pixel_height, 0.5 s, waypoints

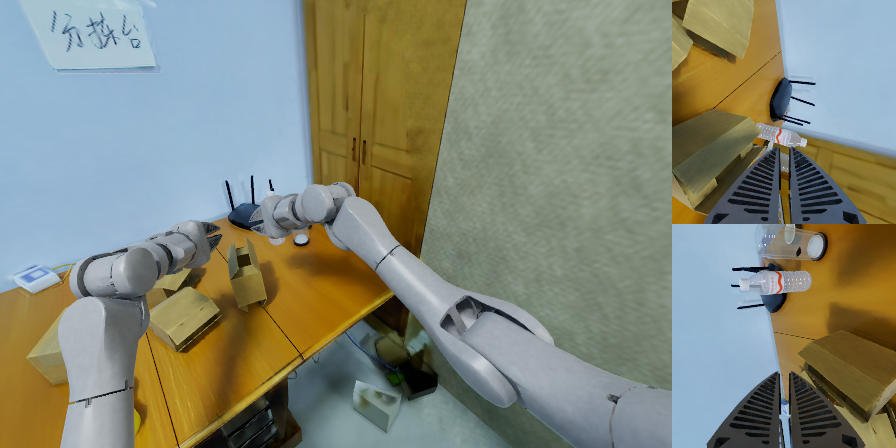R -234 392 652, -66 49 57, 21 85 -48, 11. L -328 394 610, 0 38 93, -16 -91 38, 11. Base. Camera 652, -1 52 85, 100 1 0

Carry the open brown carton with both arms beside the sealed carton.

R267245181499502500500 L214259177500500500501 B500500500
